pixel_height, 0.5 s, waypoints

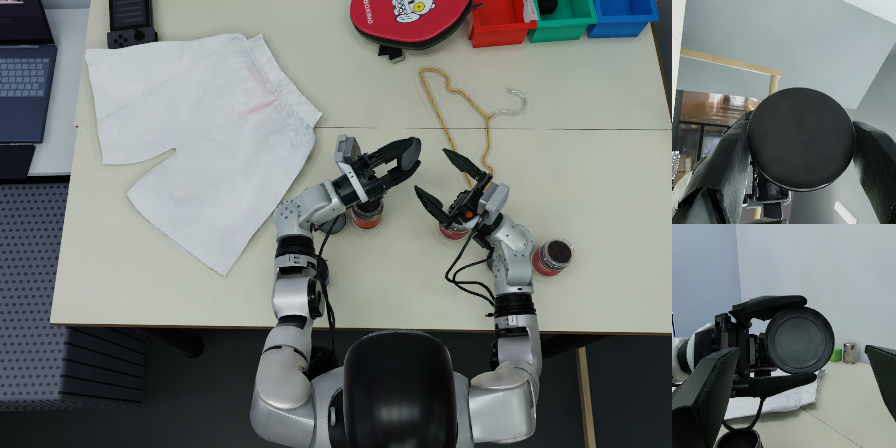R 145 911 385, -74 -35 57, 60 3 80, 76. L 107 908 414, 88 -19 44, -29 -94 18, 55. Camera 1109, -1 95 31, 100 1 0

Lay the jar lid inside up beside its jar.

R416157204501499501499 L414157202501502502459
